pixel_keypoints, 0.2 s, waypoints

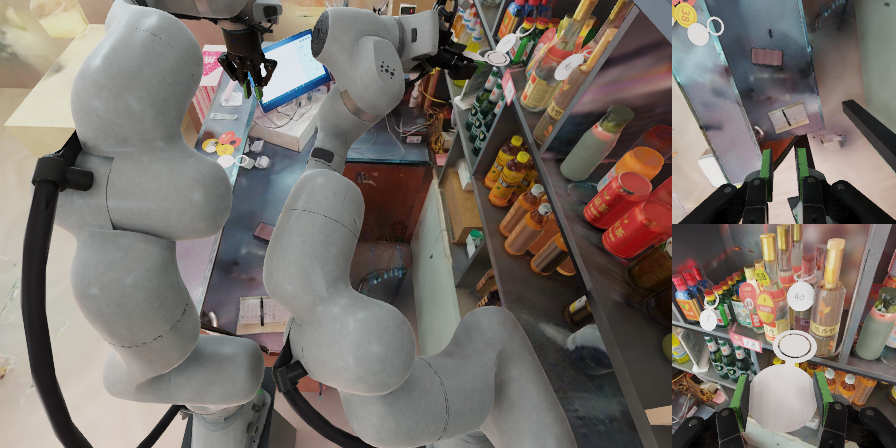R 271 -335 727, 87 -12 48, 38 78 -50, 60. L -197 -316 864, 0 56 83, 96 22 -15, 24. Camera 991, 0 -55 -83

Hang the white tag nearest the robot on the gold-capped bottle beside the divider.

R611220490654232465664248489 L408231500429305500409300501
